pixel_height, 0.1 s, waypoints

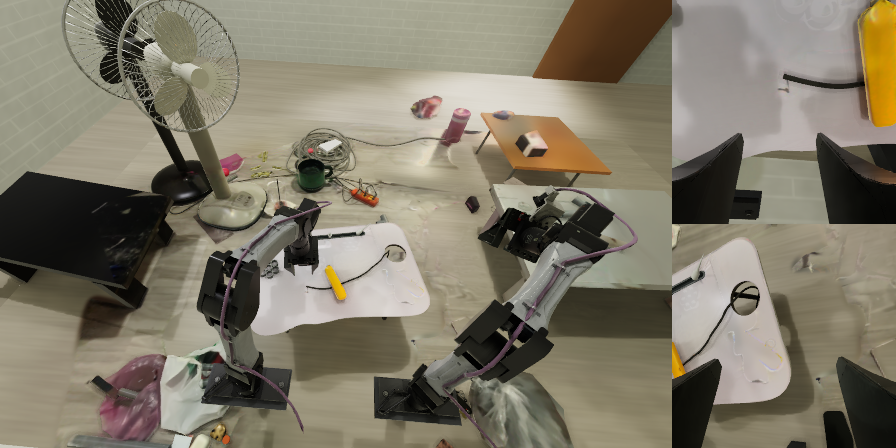R 452 579 435, -13 59 79, 92 36 -12, 87. L -82 764 444, 1 99 16, 100 -3 8, 54. Camera 1126, 2 77 64, 100 -3 0

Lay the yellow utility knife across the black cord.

R496241548500500499500 L296267380508511499501
